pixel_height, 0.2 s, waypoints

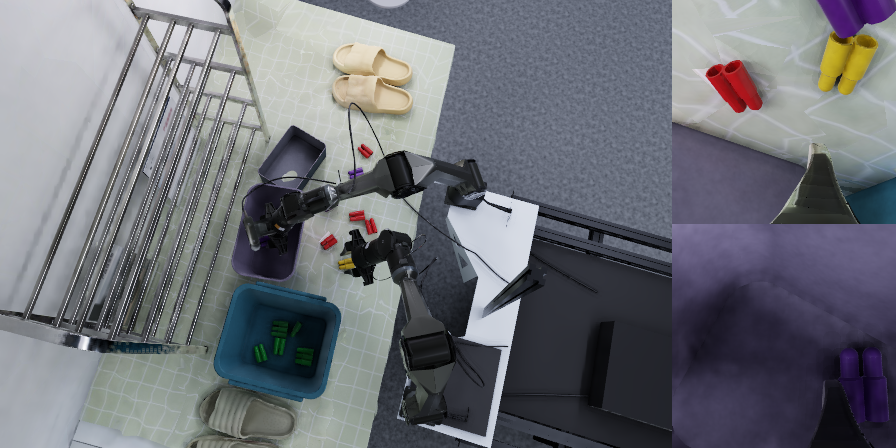R -186 1256 297, -41 91 -8, -33 -7 94, 42. L 33 1228 221, -46 89 -4, 26 10 -96, 43. Camera 1309, 0 97 26, 100 0 0

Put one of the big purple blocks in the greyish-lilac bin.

R273232123500502498501 L357272120540464485501
